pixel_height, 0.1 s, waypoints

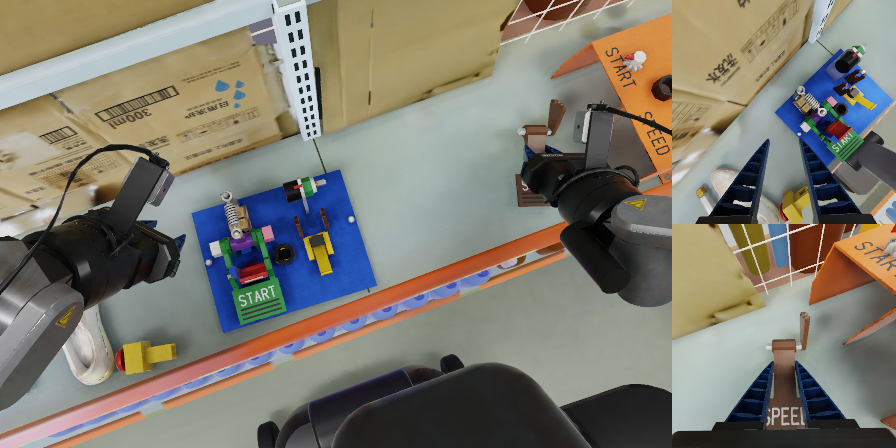R 318 804 268, -12 73 68, 99 13 5, 30. L -230 708 121, 18 91 38, 90 0 -43, 40. Camera 846, 0 98 19, 100 0 0

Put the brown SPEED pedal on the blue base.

R524142054500504505470 L165234137500500500499
